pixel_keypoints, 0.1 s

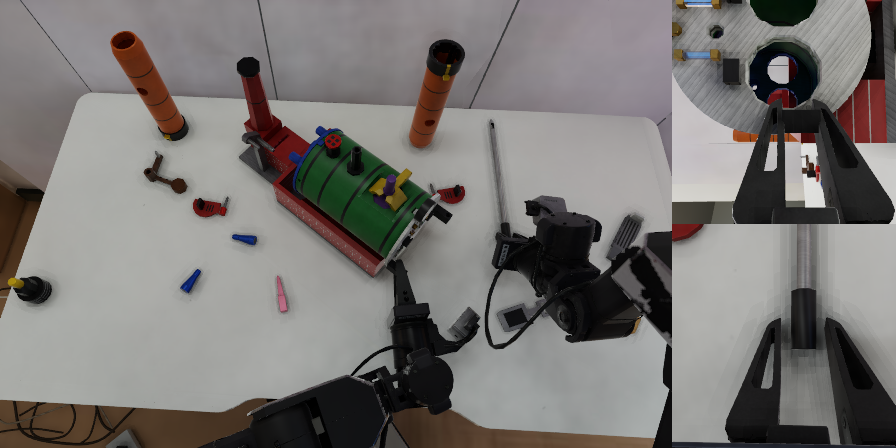R 304 24 764, -6 -36 93, 99 8 9, 28. L 98 73 680, -10 -92 38, 1 38 92, 20. Camera 729, 0 -39 -92

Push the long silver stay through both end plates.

R705565503659518503683520502 L575687500562573487563567514
